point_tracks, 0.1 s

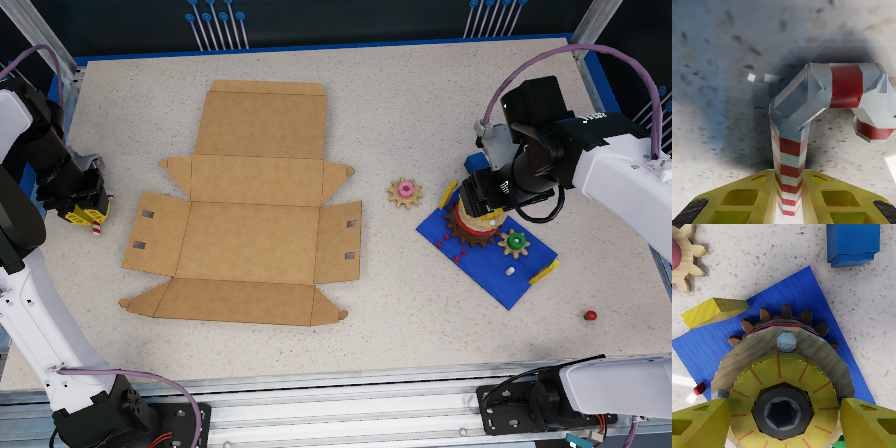R 251 -43 675, -5 18 98, 96 -26 10, 54. L -447 -11 765, 8 67 74, 97 -22 9, 12. Camera 696, -1 -42 -91
0: (527.0, 176.4, 0.557)
1: (468.6, 203.5, 0.671)
2: (510.8, 191.8, 0.678)
10: (56.7, 167.9, 0.677)
11: (103.1, 215.9, 0.767)
12: (85.7, 219.7, 0.764)

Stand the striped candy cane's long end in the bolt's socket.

0: (528.2, 175.7, 0.554)
1: (468.8, 203.5, 0.668)
2: (511.8, 191.7, 0.676)
10: (55.0, 166.5, 0.673)
11: (99.5, 215.3, 0.763)
12: (85.9, 218.2, 0.760)
